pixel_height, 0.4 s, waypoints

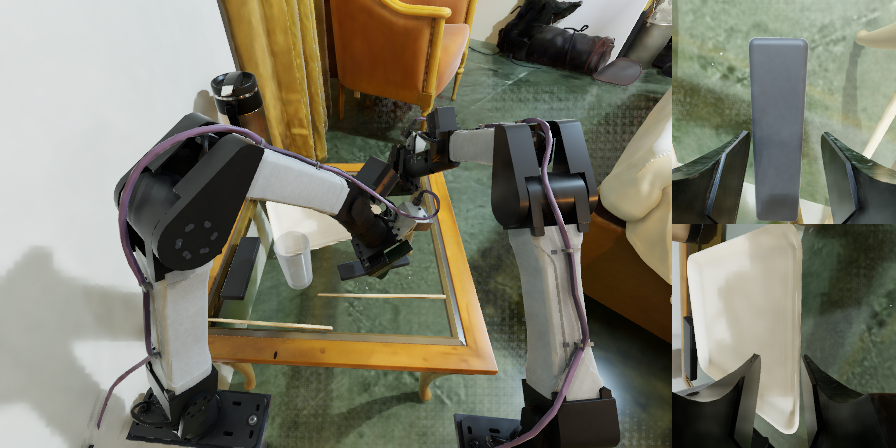R 88 510 602, -73 57 39, 67 72 20, 33. L 64 547 399, 48 87 13, 25 1 -97, 57. Camera 567, -4 73 69, 100 5 0

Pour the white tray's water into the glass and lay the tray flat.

R381189057500500500501 L379250066500500500501
